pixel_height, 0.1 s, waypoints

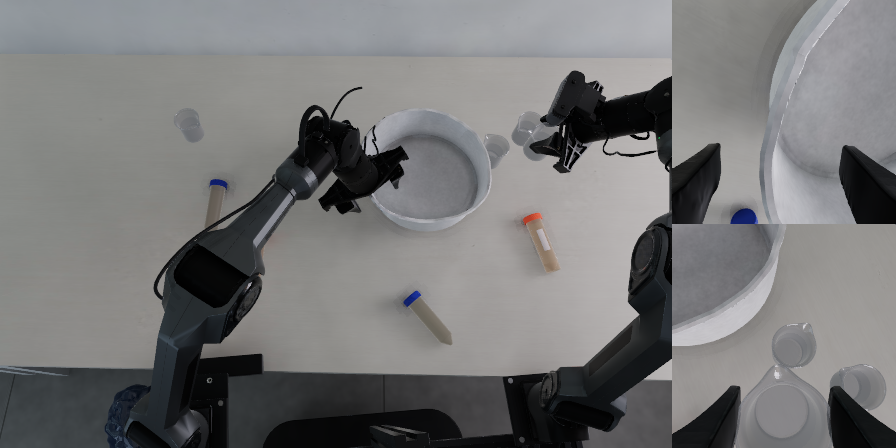R 345 773 456, -45 84 30, 45 -8 89, 51. L 54 833 375, 33 94 6, 84 -32 44, 73. Camera 959, -2 94 35, 100 2 0

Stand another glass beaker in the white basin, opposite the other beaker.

R544134185500500500490 L343172169507501499501
